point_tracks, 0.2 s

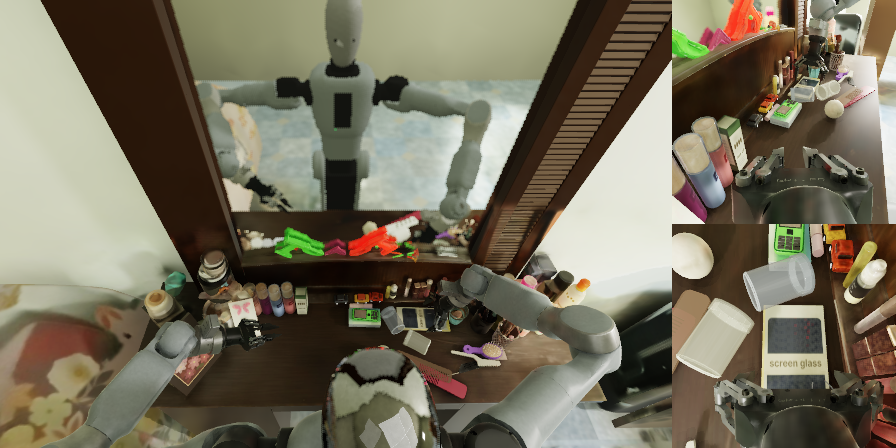R 321 344 1310, -38 56 73, 4 -78 62, 101. L -179 327 1103, 79 7 61, 40 70 -60, 25. Camera 1228, 1 -65 -76
0: (444.0, 305.3, 1.222)
1: (426.2, 334.6, 1.272)
2: (422.4, 303.2, 1.347)
10: (240.1, 335.3, 1.030)
11: (279.6, 337.3, 1.089)
12: (275.3, 324.5, 1.116)

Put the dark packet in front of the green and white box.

0: (443.8, 305.8, 1.225)
1: (426.1, 335.1, 1.276)
2: (422.4, 303.7, 1.351)
10: (240.1, 335.4, 1.030)
11: (279.7, 337.5, 1.089)
12: (275.2, 324.5, 1.116)
